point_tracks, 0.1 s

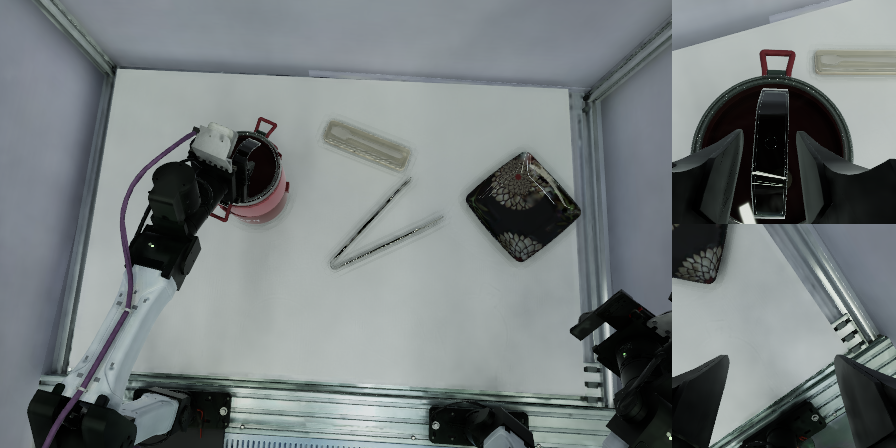R 447 178 733, 40 -32 86, 78 61 -13, 89. L -177 -117 826, 37 -73 57, 92 39 -9, 45. Camera 1009, 0 -21 -98
0: (622.6, 379.6, 0.629)
1: (582.9, 312.5, 0.740)
2: (641.1, 356.0, 0.725)
10: (203.9, 206.8, 0.757)
11: (255.1, 166.8, 0.823)
12: (223.0, 153.3, 0.828)

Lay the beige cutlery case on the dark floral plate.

0: (606.3, 364.9, 0.645)
1: (560.9, 300.0, 0.754)
2: (621.9, 333.8, 0.744)
10: (201.7, 205.6, 0.744)
11: (254.1, 165.7, 0.811)
12: (221.2, 152.0, 0.817)
